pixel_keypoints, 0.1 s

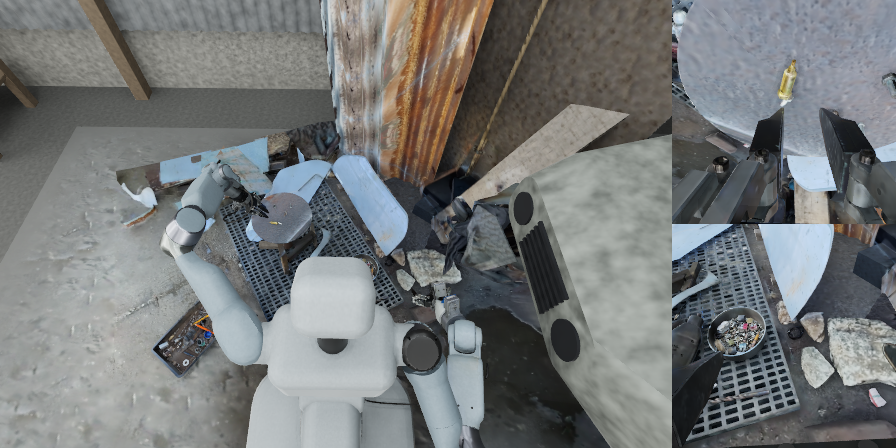R 333 230 1334, -20 -37 91, 97 -21 13, 101. L -294 -41 1490, 48 45 75, -3 -85 52, 23. Camera 1617, 0 -52 -86

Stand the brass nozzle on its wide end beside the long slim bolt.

L416466508435482508431498504
